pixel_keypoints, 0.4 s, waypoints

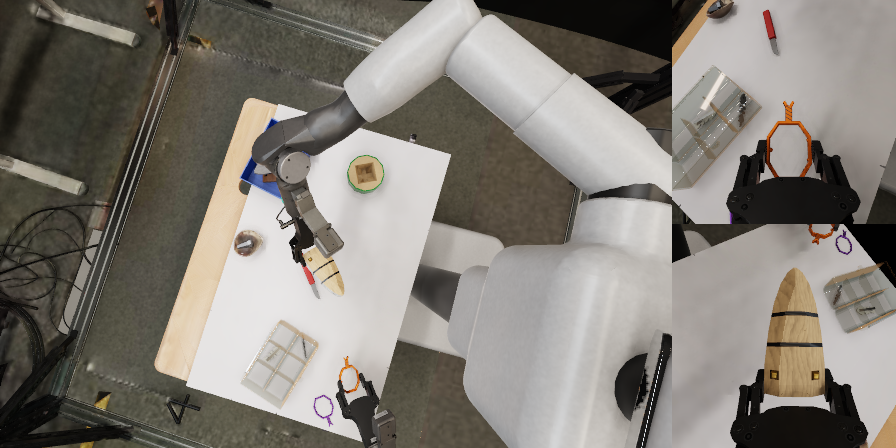R -50 70 772, 15 72 68, -80 49 -34, 59. L 37 387 808, -35 -66 66, 93 -16 33, 50. Camera 927, -1 -6 -100

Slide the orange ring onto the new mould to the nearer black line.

R463489496481540486468552502 L534801493518718477509722489
